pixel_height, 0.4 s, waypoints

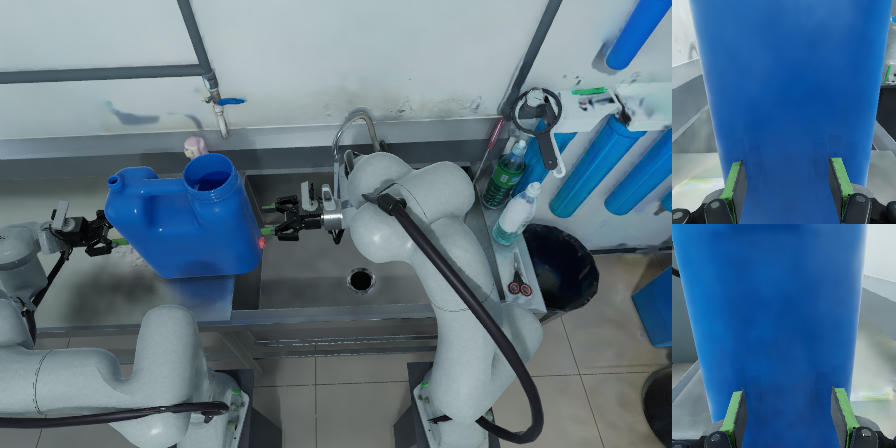R -228 988 628, -100 0 -7, -7 0 100, 65. L -612 988 599, 100 0 7, 7 0 -100, 66. Camera 1149, -2 85 53, 100 2 0

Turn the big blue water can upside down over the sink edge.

R255224161500502500501 L135232161500502500499
